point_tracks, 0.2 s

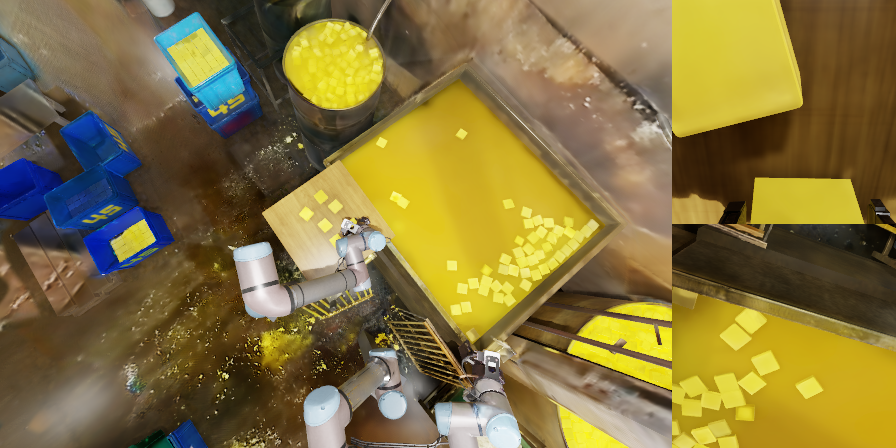R 499 442 947, 28 -26 93, -81 -58 8, 88. L 75 0 1352, -29 -24 93, -81 58 -11, 66. Camera 2077, 0 -16 -99
0: (485.0, 375.5, 0.836)
1: (490.1, 358.6, 0.942)
2: (464.1, 339.7, 0.951)
10: (359.8, 230.2, 1.240)
11: (344.0, 229.0, 1.347)
12: (357.7, 219.2, 1.356)

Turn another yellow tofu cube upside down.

10: (363.3, 236.3, 1.258)
11: (344.6, 229.3, 1.347)
12: (358.1, 219.6, 1.355)
